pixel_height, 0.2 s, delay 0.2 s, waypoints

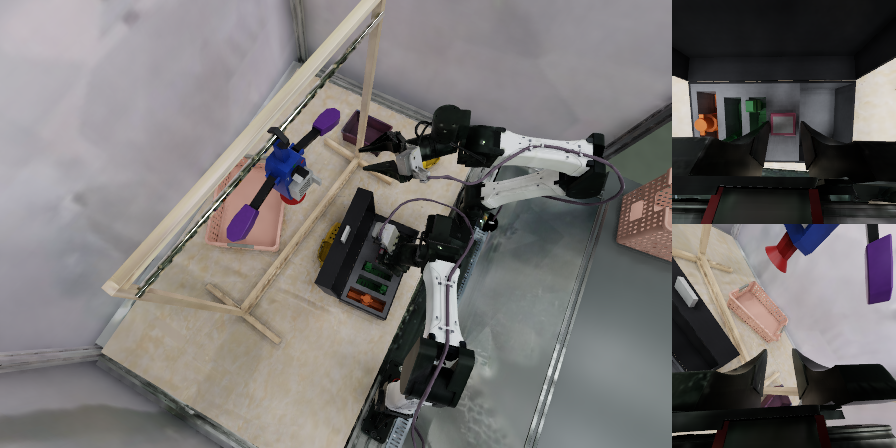R 72 708 387, -96 17 -21, -27 -69 67, 41. L 137 924 204, -65 70 29, 41 0 91, 50. Camera 1007, 0 95 31, 100 0 0

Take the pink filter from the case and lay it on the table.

R367160301500497501499 L385256079498500498501
